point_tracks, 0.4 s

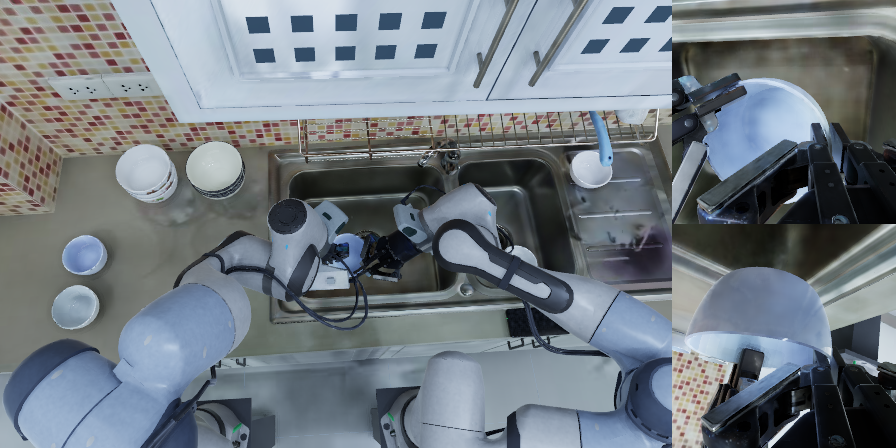R 57 115 1105, -73 52 45, 54 84 -9, 7. L -20 85 1115, 19 29 94, -98 9 17, 11. Camera 1210, 0 -35 -93
0: (399.2, 247.4, 1.051)
1: (356.6, 267.4, 1.106)
2: (362.7, 276.9, 1.104)
10: (316.7, 247.2, 1.002)
11: (321.6, 259.8, 1.117)
12: (334.2, 258.8, 1.112)

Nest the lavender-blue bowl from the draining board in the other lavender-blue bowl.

0: (398.5, 248.2, 1.050)
1: (353.0, 263.8, 1.106)
2: (364.7, 282.1, 1.101)
10: (316.9, 246.4, 1.009)
11: (323.6, 258.8, 1.124)
12: (331.8, 258.2, 1.120)
